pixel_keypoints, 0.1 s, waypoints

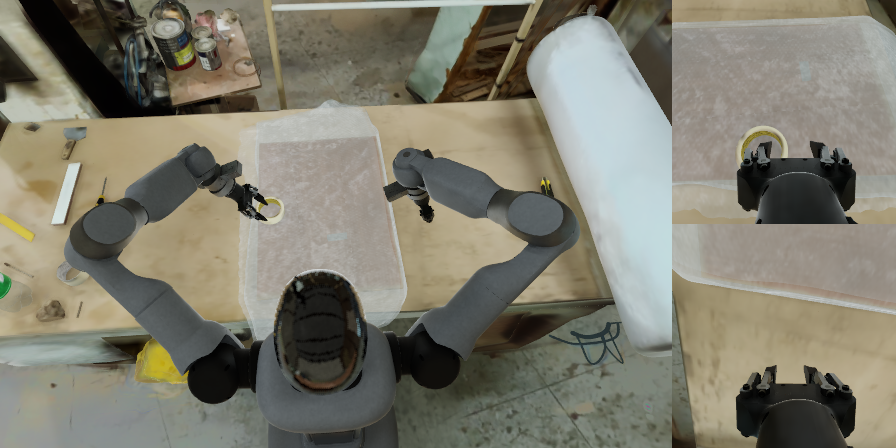R 291 -26 1228, 34 39 86, -24 -85 47, 40. L -229 -41 1256, 50 40 77, 6 87 -49, 59. Camera 1209, 0 -49 -87

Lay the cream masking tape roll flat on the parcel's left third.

R585463500593498502587478498 L399450453426494454427458459
